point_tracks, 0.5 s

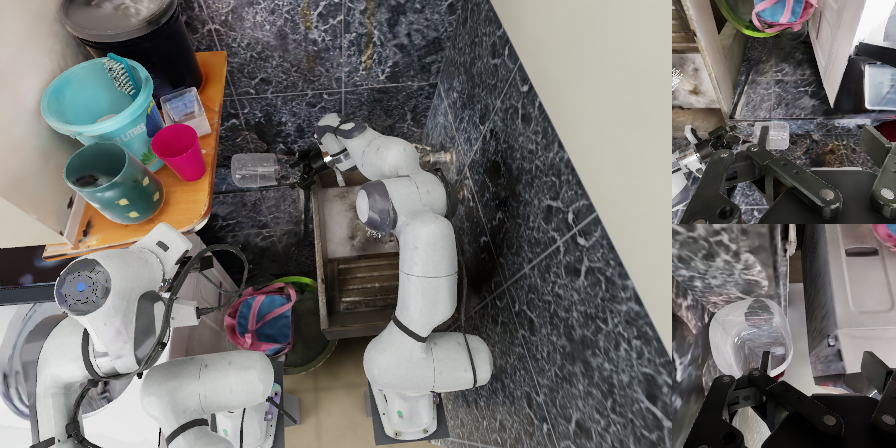R -163 -167 1285, -82 34 46, 7 86 -51, 88. L -331 86 785, -4 2 100, -99 9 -4, 88. Camera 1313, -1 -47 -88
0: (317.1, 163.4, 1.230)
1: (290.4, 165.8, 1.313)
2: (290.7, 189.7, 1.258)
10: (160.3, 268.9, 0.665)
11: (159.6, 265.6, 0.783)
12: (209.8, 260.9, 0.787)

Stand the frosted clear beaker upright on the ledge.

0: (313.7, 164.2, 1.251)
1: (285.8, 164.5, 1.325)
2: (286.3, 188.9, 1.274)
